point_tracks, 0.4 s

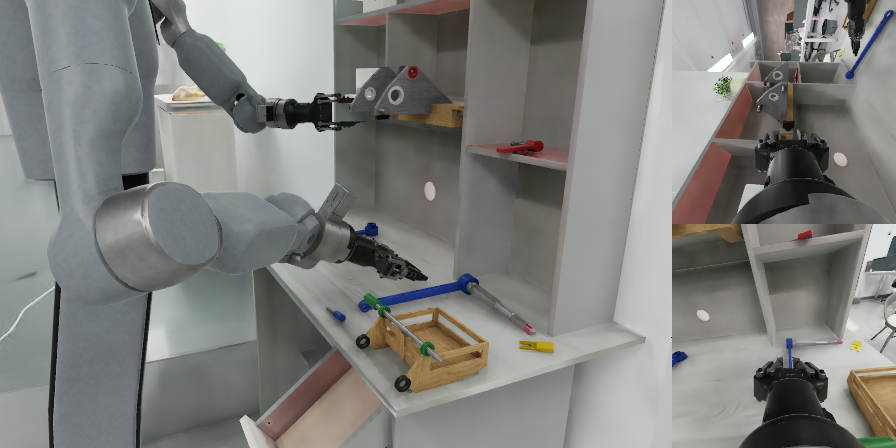R 156 92 941, 81 33 49, 36 39 -85, 22. L 59 -266 1203, 93 7 -37, 2 97 23, 43. Camera 410, 0 -96 -28
0: (369.6, 254.5, 0.882)
1: (414.3, 268.4, 0.959)
2: (425.6, 279.1, 0.923)
10: (314.9, 112.6, 1.248)
11: (361.0, 125.3, 1.211)
12: (360.7, 98.4, 1.196)

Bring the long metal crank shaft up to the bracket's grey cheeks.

0: (374.9, 261.7, 0.889)
1: (419.4, 276.3, 0.963)
2: (430.5, 286.1, 0.928)
10: (314.9, 112.5, 1.248)
11: (360.9, 125.3, 1.211)
12: (360.7, 98.4, 1.196)
